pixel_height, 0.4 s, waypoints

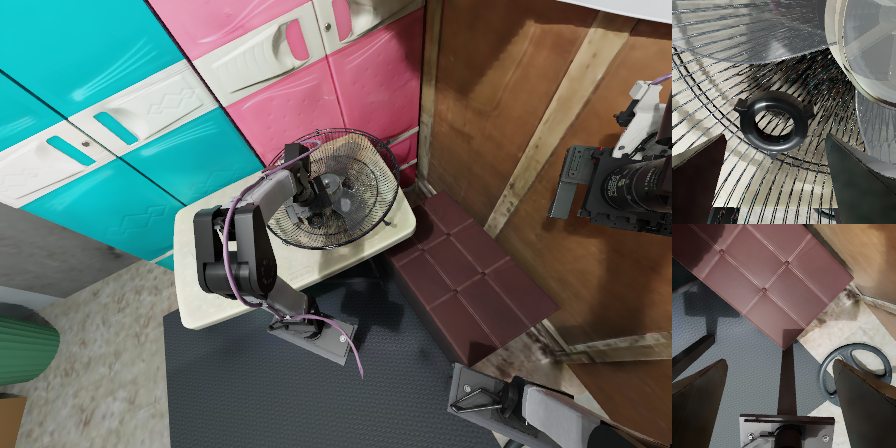R 301 442 214, 16 85 51, 94 3 -34, 80. L -219 666 403, -14 94 31, 93 2 36, 74. Camera 730, -19 86 47, 98 22 0

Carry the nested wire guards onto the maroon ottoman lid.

R524208256510508499495 L307201127508491501501
